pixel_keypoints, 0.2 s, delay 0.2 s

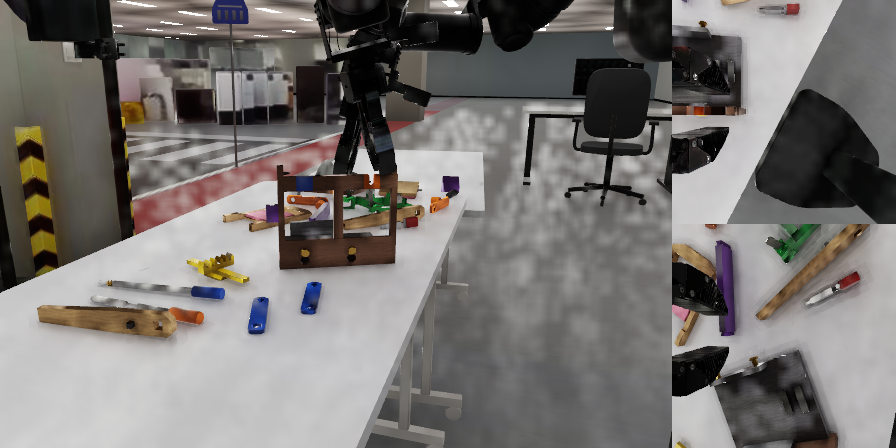R 12 -98 1105, -24 94 22, -20 18 -96, 34. L 76 -96 902, 25 92 29, 16 26 -95, 35. Camera 318, 0 -96 -27

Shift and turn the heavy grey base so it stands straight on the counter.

R516354472500442471500447474 L530302500551416502544409497
